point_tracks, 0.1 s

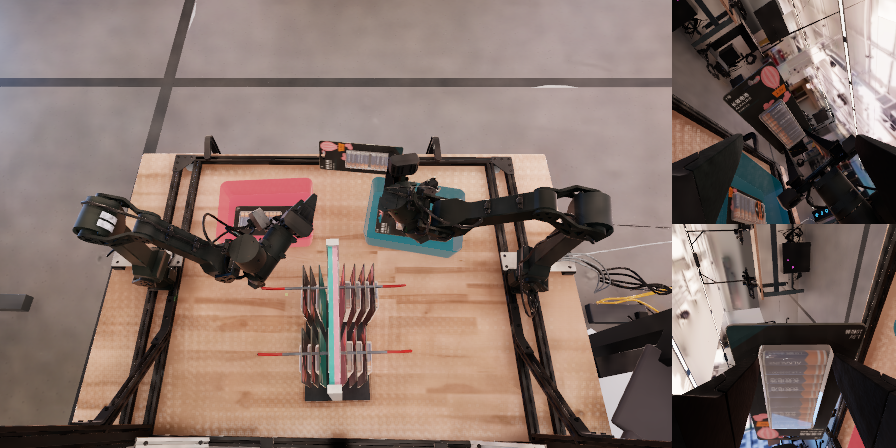R 128 -138 965, -20 -76 62, -1 63 78, 50. L -66 -47 892, 53 -79 31, 39 -10 -91, 79. Camera 1026, -1 -42 -91
0: (405.2, 202.7, 0.891)
1: (391.6, 154.6, 0.938)
2: (388.3, 176.5, 0.992)
10: (274.3, 246.4, 0.854)
11: (313.6, 198.9, 0.847)
12: (299.0, 205.7, 0.937)

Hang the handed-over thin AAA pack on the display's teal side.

0: (401.8, 202.1, 0.892)
1: (388.4, 159.7, 0.952)
2: (387.2, 168.1, 0.974)
10: (279.8, 241.9, 0.857)
11: (315.7, 191.9, 0.852)
12: (301.6, 201.8, 0.943)
